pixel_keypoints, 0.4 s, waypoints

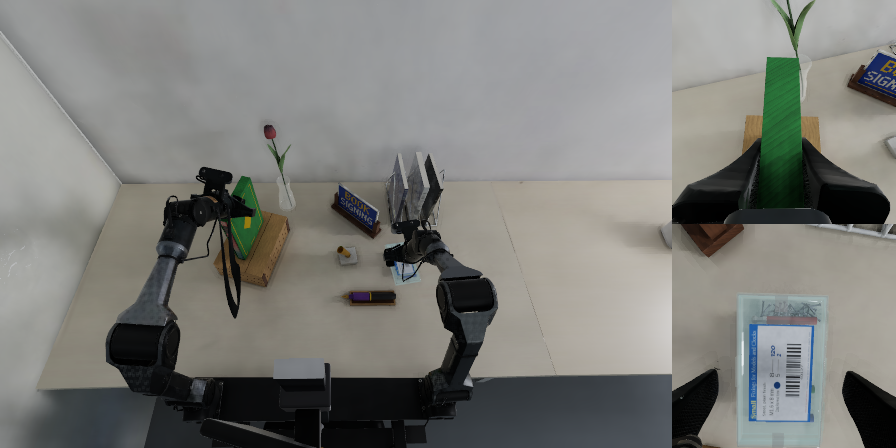R 219 107 1106, -5 29 95, 99 -13 9, 98. L -266 -58 927, 18 -17 97, 96 23 -14, 26. Camera 1043, 1 -53 -85

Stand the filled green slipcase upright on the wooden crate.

R579538500550554499587546501 L377476499414472497388462501
